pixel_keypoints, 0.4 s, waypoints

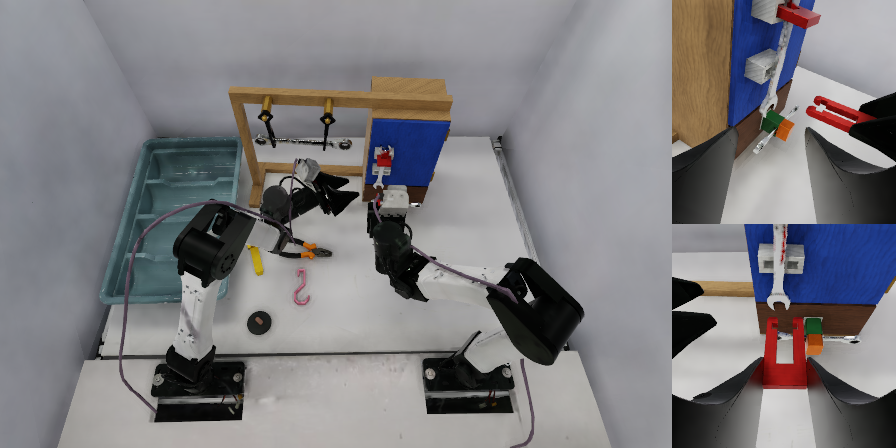R 117 -36 937, 3 -77 64, 100 1 -3, 34. L 32 -93 974, 86 -50 9, 43 63 -65, 56. Camera 942, 1 -53 -85

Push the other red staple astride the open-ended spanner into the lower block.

R548522501542461494549461496 L470474519518464520506432518
